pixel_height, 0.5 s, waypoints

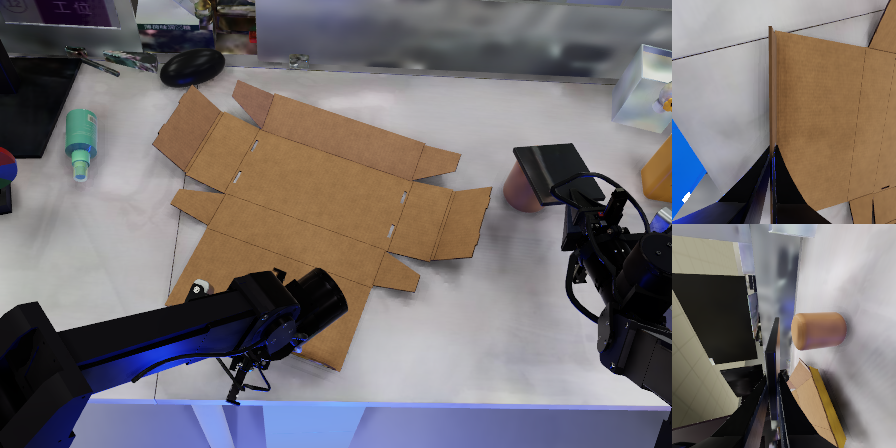R 377 708 474, -13 21 97, 3 98 -21, 9. L -56 826 309, -20 92 34, 33 -26 91, 2. Camera 857, 6 86 51, 100 -7 0

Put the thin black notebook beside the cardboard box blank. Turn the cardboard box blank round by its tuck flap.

R573199149500500500491 L251332043501500501498
